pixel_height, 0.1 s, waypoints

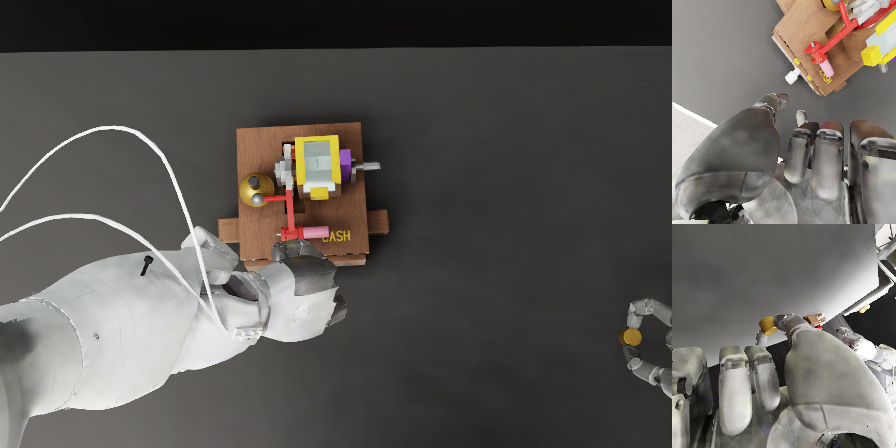R 363 942 78, -48 86 15, -27 2 -96, 20, tips -47 -78 193, -44 -105 193, -23 -75 100, -5 -78 94, 15 -85 83. L -39 894 127, -1 92 39, 100 -2 7, 25, tips -42 80 195, -40 113 194, -17 77 102, 2 78 96, 21 80 84. Camera 1026, 0 97 23, 100 0 0

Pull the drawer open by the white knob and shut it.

R632338084499501500480 L305292062499500500502t500501500i500499500m500500500l500500500
